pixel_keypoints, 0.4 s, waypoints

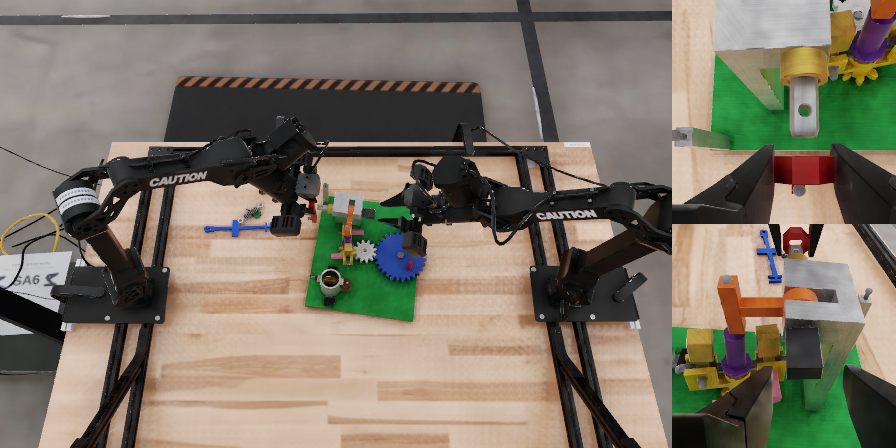R 102 -23 999, -84 4 55, 15 -94 30, 31. L -53 -38 1029, 53 34 78, -15 94 -31, 23. Camera 1042, -1 -42 -91

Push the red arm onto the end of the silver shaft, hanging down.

R591480520536501519539471517 L441439500475483502476465498
